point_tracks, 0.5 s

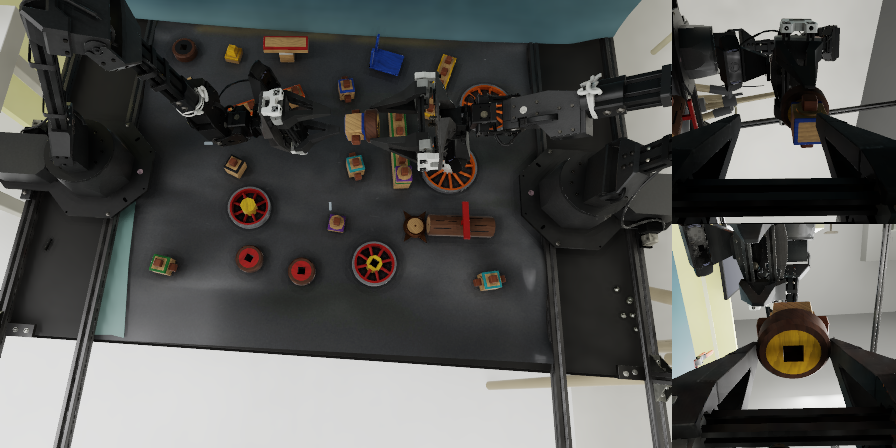R 67 -157 672, -98 3 19, -2 96 -27, 51. L -12 -178 728, 97 -3 -24, -24 -29 -93, 55. Camera 811, 1 -27 -96
0: (455.9, 119.4, 0.649)
1: (377.8, 105.5, 0.681)
2: (377.9, 145.5, 0.662)
10: (264.2, 127.0, 0.757)
11: (323.0, 109.5, 0.694)
12: (334.1, 131.7, 0.763)

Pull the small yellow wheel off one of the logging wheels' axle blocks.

0: (454.4, 119.5, 0.667)
1: (379.1, 117.4, 0.700)
2: (378.7, 133.3, 0.692)
10: (268.0, 130.3, 0.751)
11: (327.4, 114.4, 0.686)
12: (338.3, 136.5, 0.755)
